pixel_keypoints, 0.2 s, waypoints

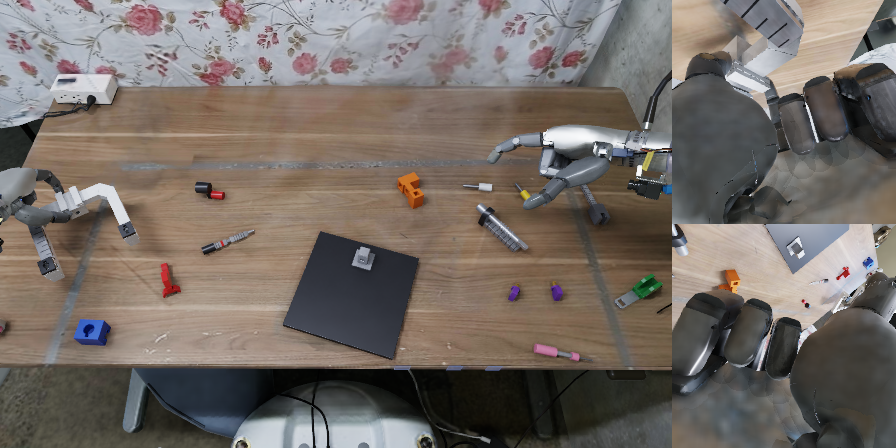R 280 -58 759, -66 64 39, 23 66 -71, 95, tips -64 -101 238, -68 -215 238, -18 -133 139, 0 -134 138, 15 -145 126. L -528 -36 940, 13 29 95, -53 -79 31, 40, tips -64 140 220, -66 192 221, -27 150 121, -12 153 121, 8 162 108. Camera 866, 0 -55 -84

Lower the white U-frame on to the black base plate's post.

R745362500662412500698480500 L201440498245470491248482504i500499500
